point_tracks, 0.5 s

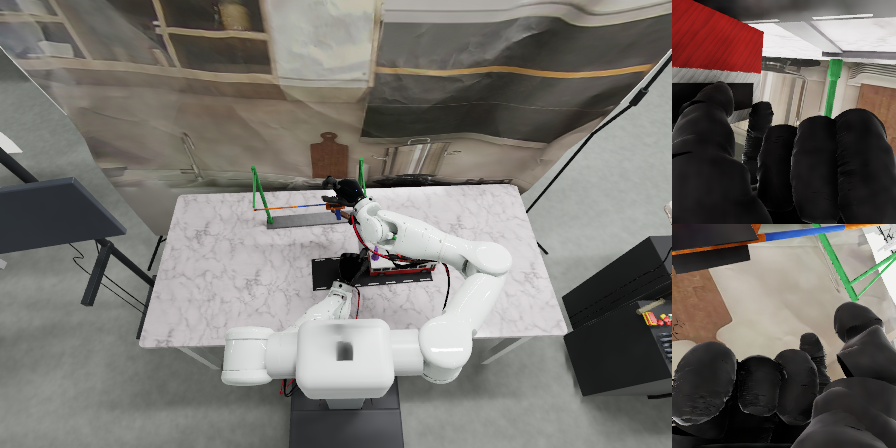R -38 -106 1217, -93 13 35, -4 89 -45, 26, tips 2 -144 198, -7 -165 188, -12 -132 120, 20 -127 119, 24 -145 107. L 123 133 1452, 82 -17 55, -27 -96 10, 22, tips -11 143 207, -5 165 192, -15 134 118, 3 130 110, 11 131 104. Camera 1382, -2 -52 -85
0: (358.5, 186.2, 1.175)
1: (324.9, 186.5, 1.227)
2: (324.1, 198.2, 1.207)
3: (0.002, -0.144, 0.198)
4: (-0.007, -0.165, 0.188)
5: (-0.012, -0.132, 0.120)
6: (0.020, -0.127, 0.119)
7: (0.024, -0.145, 0.107)
10: (342.7, 264.2, 1.386)
11: (365.5, 252.2, 1.454)
12: (368.4, 262.3, 1.450)
13: (-0.011, 0.143, 0.207)
14: (-0.005, 0.165, 0.192)
15: (-0.015, 0.134, 0.118)
16: (0.003, 0.130, 0.110)
17: (0.011, 0.131, 0.104)

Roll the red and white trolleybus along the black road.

0: (358.5, 186.2, 1.175)
1: (324.9, 186.3, 1.228)
2: (324.1, 198.4, 1.206)
4: (-0.007, -0.164, 0.187)
10: (341.6, 263.9, 1.382)
11: (364.5, 251.6, 1.450)
12: (367.5, 262.3, 1.446)
13: (-0.011, 0.142, 0.207)
14: (-0.005, 0.165, 0.191)
16: (0.003, 0.130, 0.109)
